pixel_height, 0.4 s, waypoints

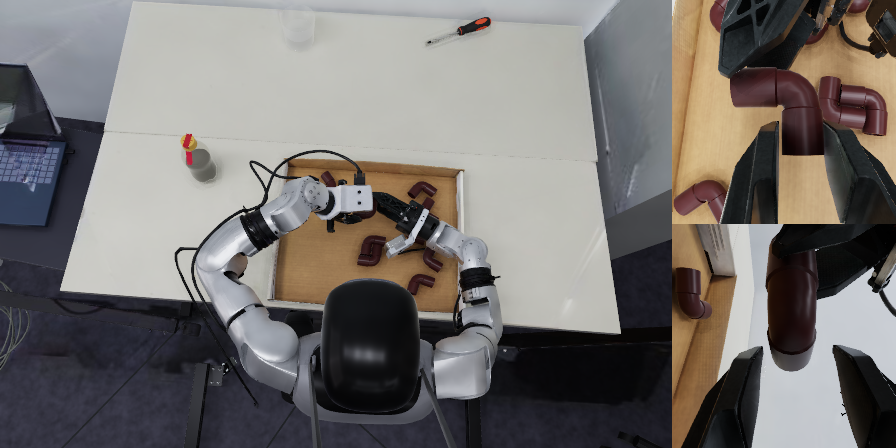R 96 887 350, -86 -4 50, -1 -100 -9, 37. L 58 889 320, 63 77 7, 0 9 -100, 22. Camera 1003, 2 95 32, 100 -2 0

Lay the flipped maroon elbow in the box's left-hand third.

R405205117502510496501 L316208062485464518487
